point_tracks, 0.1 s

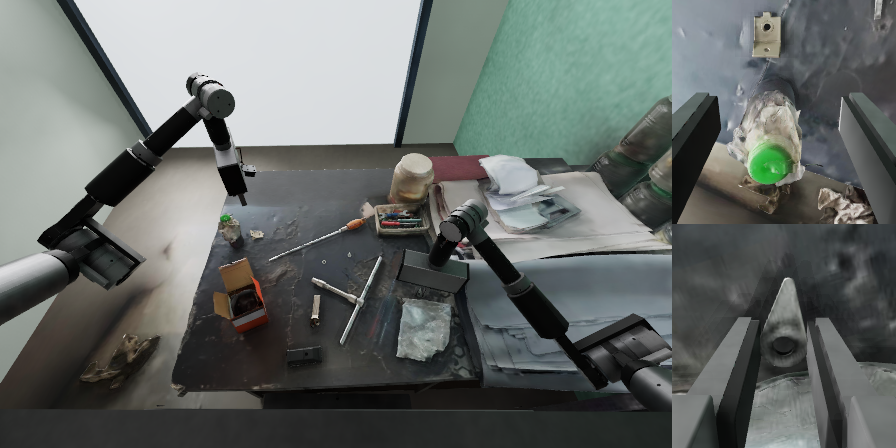R 235 193 762, 2 62 78, 96 20 -19, 14. L -258 -77 745, -1 62 78, 36 73 -58, 39. Base. Head 0 52. Camera 742, 0 -62 -79
0: (430.8, 272.0, 0.668)
1: (413.7, 291.2, 0.765)
2: (426.2, 294.3, 0.759)
10: (229.0, 160.8, 0.651)
11: (243.8, 203.4, 0.728)
12: (240.4, 188.9, 0.762)
base: (0.000, 0.000, 0.000)
head: (0.000, 0.899)

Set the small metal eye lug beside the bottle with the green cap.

0: (423.4, 262.1, 0.654)
1: (409.0, 283.2, 0.751)
2: (416.2, 285.8, 0.746)
10: (229.0, 160.7, 0.651)
11: (243.8, 203.2, 0.728)
12: (240.5, 189.1, 0.761)
head: (0.000, 0.897)
